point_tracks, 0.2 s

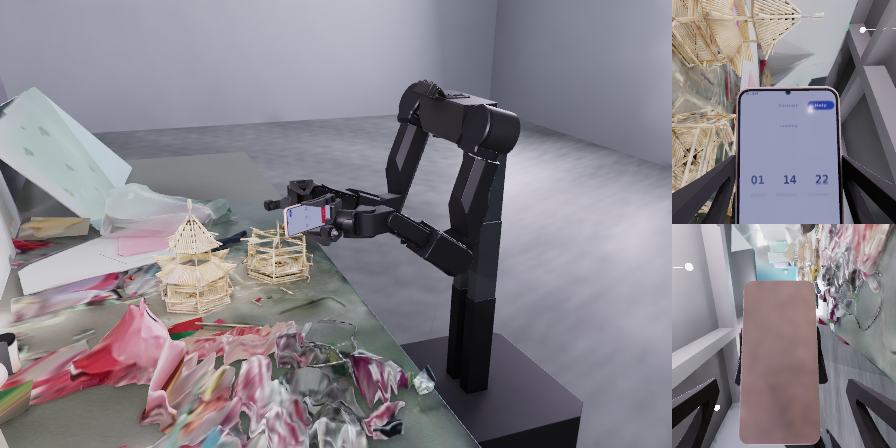R -83 -35 1792, 19 30 -93, 4 95 31, 99. L -79 -15 1720, -96 -6 29, -3 -95 -30, 79. Camera 791, 0 -94 -34
0: (299.6, 199.6, 1.904)
1: (304.7, 190.3, 1.773)
2: (306.9, 231.7, 1.811)
10: (349.8, 221.1, 1.685)
11: (305.2, 200.4, 1.705)
12: (306.9, 236.1, 1.735)

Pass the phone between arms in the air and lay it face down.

0: (301.8, 199.6, 1.899)
1: (306.6, 190.2, 1.768)
2: (308.8, 231.7, 1.805)
10: (349.7, 221.1, 1.686)
11: (305.3, 203.1, 1.708)
12: (306.7, 233.5, 1.733)
